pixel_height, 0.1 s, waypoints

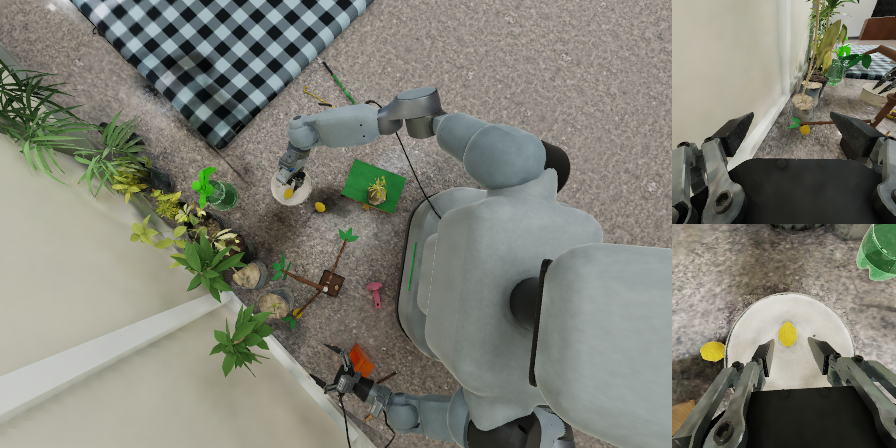R -194 1190 212, -28 86 -42, -84 -1 54, 49. L -72 1020 -371, -87 28 41, 43 2 90, 101. Camera 1251, -1 100 6, 100 1 0

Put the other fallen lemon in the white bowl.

R289189076503494500517
